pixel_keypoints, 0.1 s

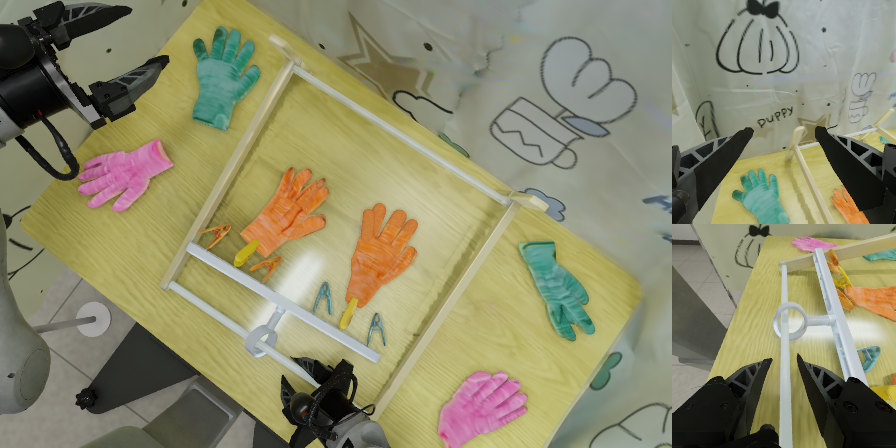R -77 245 723, -57 -29 77, 55 -83 10, 39. L -230 -221 504, 76 -56 32, 62 77 -12, 82. Camera 783, -1 -11 -99

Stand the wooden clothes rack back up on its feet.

R492780509445734508462693507
